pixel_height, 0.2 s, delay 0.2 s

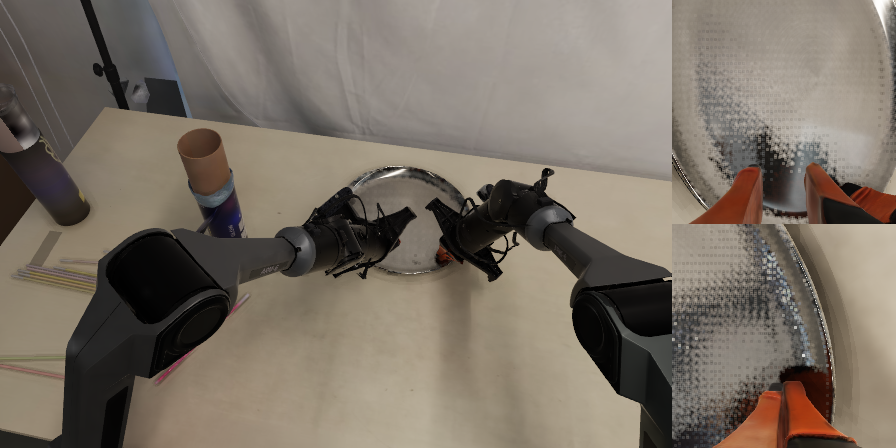R 197 706 464, -25 94 25, 63 35 -69, 0. L 82 666 456, 38 76 53, 73 -60 32, 19. Camera 725, 0 80 60, 100 0 0

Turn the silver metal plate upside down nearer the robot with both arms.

R466270017499501500500 L381243066484534512501
